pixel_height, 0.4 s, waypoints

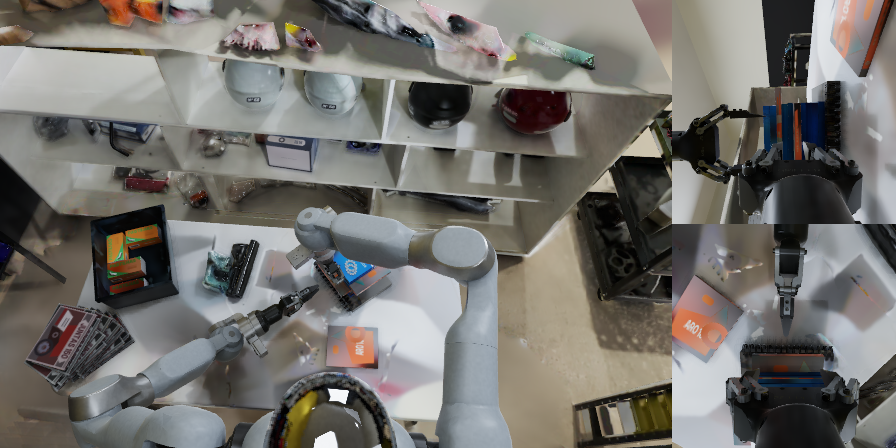R -2 1152 502, 11 99 8, -58 0 82, 86. L -42 1200 466, 84 1 54, -2 100 1, 30. Camera 1294, 1 87 50, 100 -1 0

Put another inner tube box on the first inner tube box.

R330272143500500500499 L316288091499496498501
